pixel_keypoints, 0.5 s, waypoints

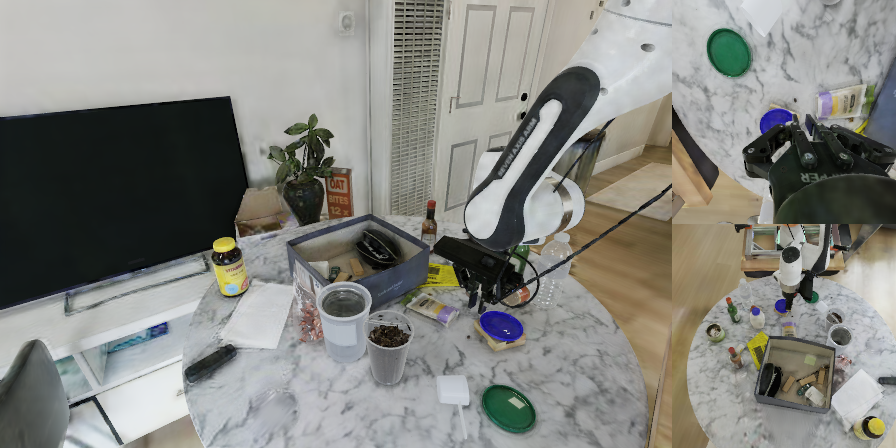R 311 178 710, 5 90 44, -60 -32 73, 20. Camera 577, -5 -89 -45

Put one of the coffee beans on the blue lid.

R640573503637648505627633503
